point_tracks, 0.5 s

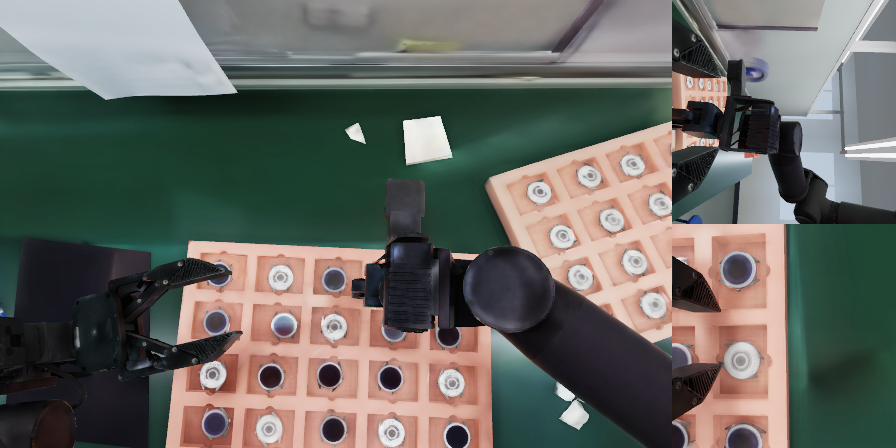R 73 107 707, -2 20 98, 100 6 1, 47. L -117 86 492, 97 -24 -3, 23 95 -23, 63. Camera 785, 2 -24 -97
0: (393.5, 287.3, 0.589)
1: (361.1, 290.6, 0.707)
2: (403.8, 293.2, 0.707)
10: (124.0, 328.2, 0.495)
11: (235.8, 340.9, 0.483)
12: (222.7, 265.7, 0.502)

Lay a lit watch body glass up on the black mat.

0: (408.1, 275.4, 0.594)
1: (373.9, 280.6, 0.711)
2: (416.0, 283.2, 0.711)
10: (123.9, 328.2, 0.495)
11: (235.7, 340.7, 0.483)
12: (222.8, 266.1, 0.502)
